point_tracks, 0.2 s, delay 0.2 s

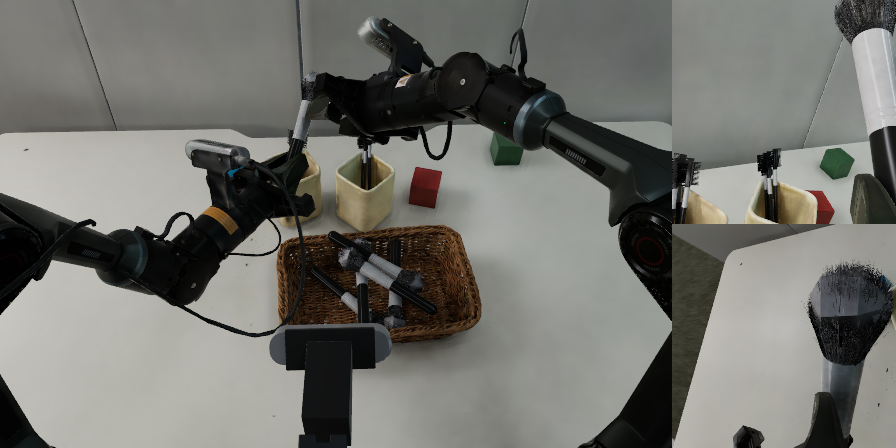R -5 -138 806, -67 1 74, 72 26 64, 50. L -57 -80 820, 56 -61 56, 79 21 -57, 17. Camera 834, 0 -66 -75
0: (401.6, 102.8, 0.717)
1: (312.0, 106.7, 0.783)
2: (351.4, 126.9, 0.828)
10: (232.3, 218.3, 0.753)
11: (303.1, 165.4, 0.810)
12: (282.0, 161.1, 0.831)

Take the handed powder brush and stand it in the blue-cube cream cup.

0: (382.3, 103.3, 0.733)
1: (295.5, 105.4, 0.798)
2: (334.5, 125.6, 0.844)
10: (231.3, 221.2, 0.758)
11: (297.0, 167.6, 0.819)
12: (285.5, 164.9, 0.830)
